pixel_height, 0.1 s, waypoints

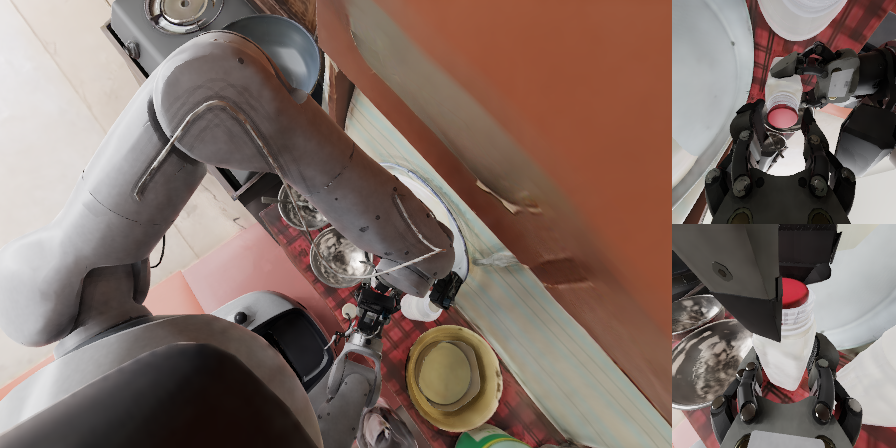R 115 785 80, 31 13 94, 95 0 -32, 59. L 109 713 74, -1 100 0, -52 0 -85, 46. Camera 875, 0 97 25, 100 0 0

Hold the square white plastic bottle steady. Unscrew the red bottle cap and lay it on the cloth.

R385273090500499500460 L388273163499459499455
